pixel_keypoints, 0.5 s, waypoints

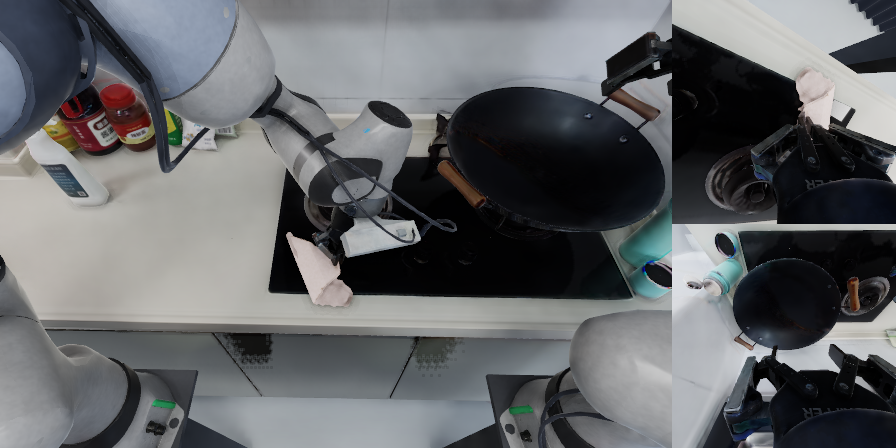R 416 -186 510, 1 13 99, -100 0 1, 88. L 3 71 761, -21 66 72, -90 16 -41, 9. Camera 692, -1 -59 -80

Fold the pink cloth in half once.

L523494502504552505512549500
